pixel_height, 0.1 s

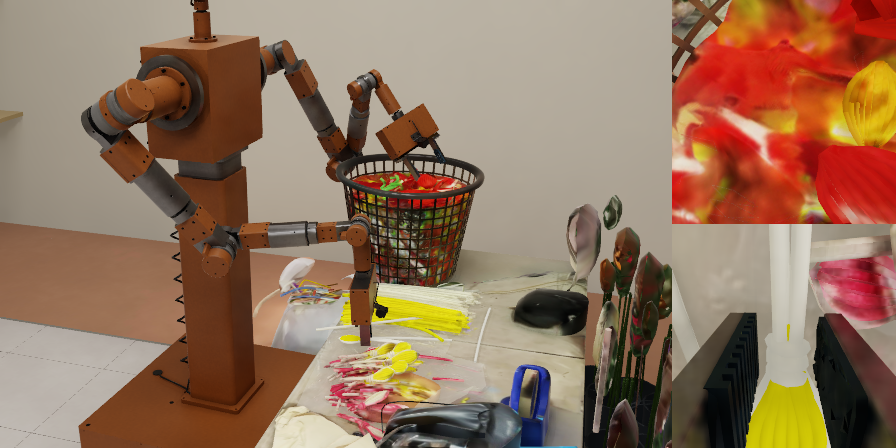R 72 899 1674, 6 100 -1, -15 0 -99, 20. L 259 600 2105, 53 82 -21, -75 35 -56, 88. Camera 927, 0 34 94, 100 0 0

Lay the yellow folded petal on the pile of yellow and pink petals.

R367332044500499499480 L429167327
